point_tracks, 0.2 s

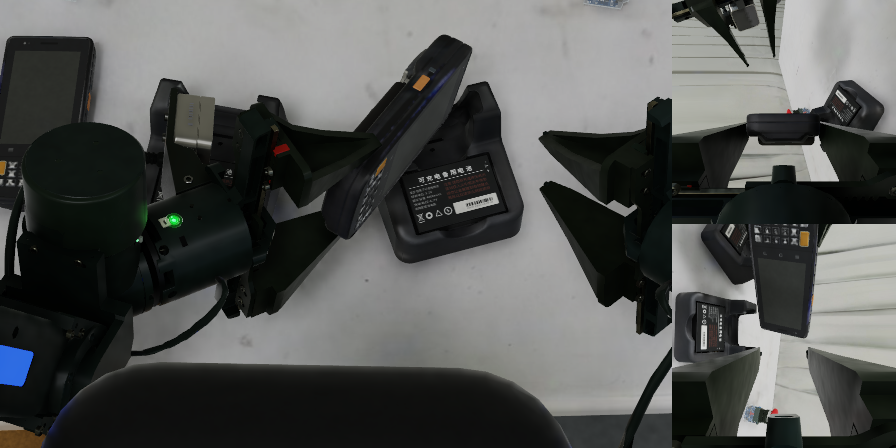R 135 -33 790, -64 -45 62, -12 -74 -66, 38. L 10 -25 801, 84 -33 44, -18 60 78, 68. Camera 849, 0 -50 -87
0: (718.5, 262.7, 0.715)
1: (557.4, 206.2, 0.809)
2: (557.0, 132.4, 0.770)
10: (179.6, 248.7, 0.748)
11: (339.1, 226.5, 0.835)
12: (365.3, 137.6, 0.767)

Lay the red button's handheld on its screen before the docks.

0: (760.0, 261.4, 0.715)
1: (598.8, 234.7, 0.814)
2: (587.6, 185.0, 0.795)
10: (156.9, 260.9, 0.757)
11: (325.2, 219.1, 0.826)
12: (344.2, 184.6, 0.785)
